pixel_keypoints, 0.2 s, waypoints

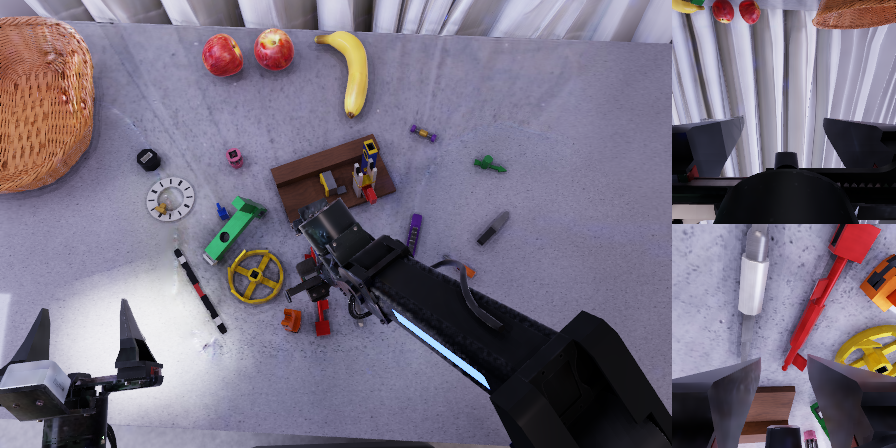R -11 69 734, -24 6 97, -88 40 -24, 36. L -278 101 515, -12 -93 35, -99 12 -4, 84. Camera 766, 0 -34 -94

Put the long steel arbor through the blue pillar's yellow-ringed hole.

R520566489530577486494595493 L243812500
